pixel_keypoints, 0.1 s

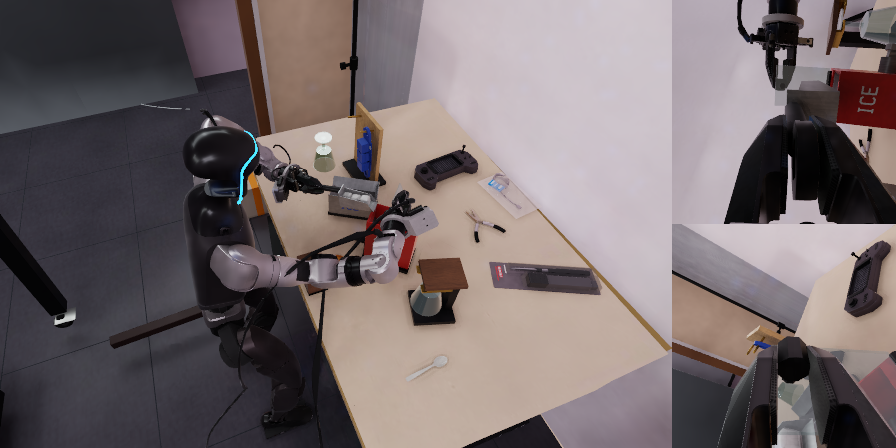R 164 -64 974, 32 -71 62, 46 69 55, 18. L -43 -93 1067, 79 35 -51, 14 70 70, 15. Camera 965, 0 -64 -77

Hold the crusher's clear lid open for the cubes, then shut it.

R556514500566453502571467498 L452423493486450493485441502
